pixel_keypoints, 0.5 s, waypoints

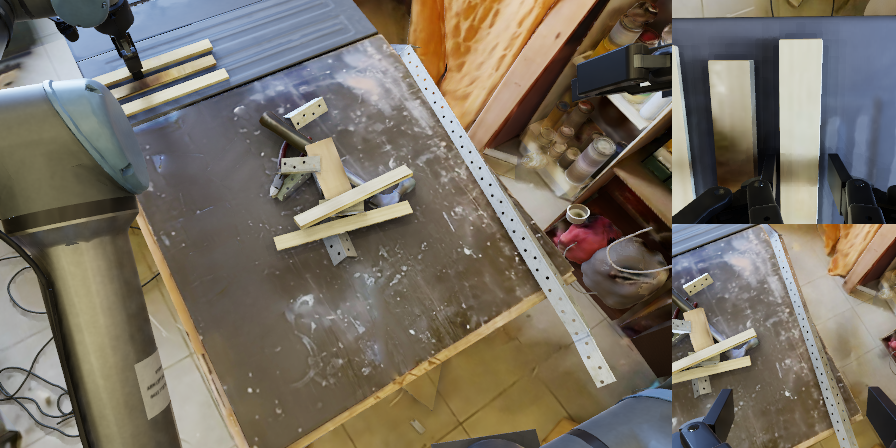R 275 -131 460, -11 -6 99, 99 -7 10, 87. L -421 -326 984, -6 44 90, -50 -79 36, 37. Camera 779, 6 -44 -90

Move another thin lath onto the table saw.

R879244500727303499833297500 L267147411287216420296241420
